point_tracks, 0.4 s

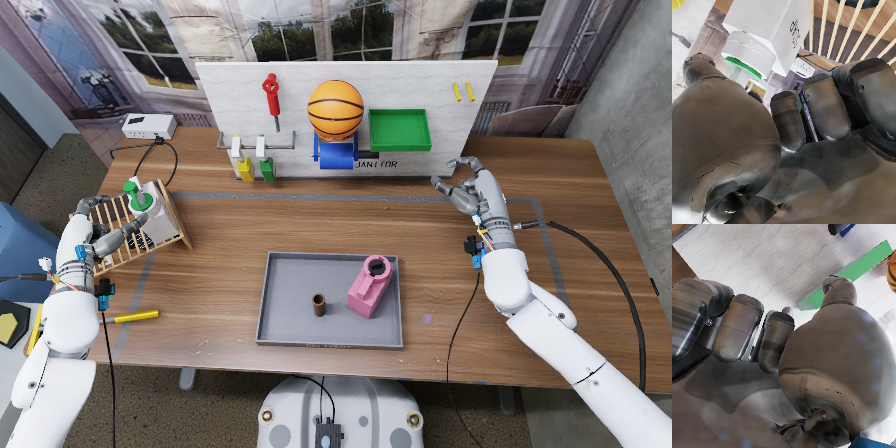R 231 -107 793, -63 -33 70, -71 60 -36, 44, tips -61 -132 236, -57 -186 238, -27 -138 139, -6 -140 136, 14 -147 129. L -437 -20 768, 34 -30 89, -90 -36 22, 83, tips -71 108 238, -74 209 237, -27 136 142, -7 138 139, 12 145 130. Camera 853, -1 -52 -85
0: (496.3, 188.6, 0.709)
1: (452.8, 165.9, 0.805)
2: (434.6, 182.6, 0.781)
3: (-0.061, -0.132, 0.236)
4: (-0.057, -0.186, 0.238)
5: (-0.027, -0.138, 0.139)
6: (-0.006, -0.140, 0.136)
7: (0.014, -0.147, 0.129)
10: (68.9, 232.4, 0.661)
11: (106.8, 205.5, 0.779)
12: (145.4, 223.2, 0.756)
13: (-0.071, 0.108, 0.238)
14: (-0.074, 0.209, 0.237)
15: (-0.027, 0.136, 0.142)
16: (-0.007, 0.138, 0.139)
17: (0.012, 0.145, 0.130)

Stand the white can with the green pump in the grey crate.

0: (496.3, 188.6, 0.709)
1: (453.2, 165.5, 0.805)
2: (434.2, 182.9, 0.781)
3: (-0.060, -0.133, 0.236)
4: (-0.057, -0.185, 0.238)
10: (70.8, 231.9, 0.664)
11: (108.9, 205.6, 0.783)
12: (146.7, 223.1, 0.760)
13: (-0.072, 0.107, 0.237)
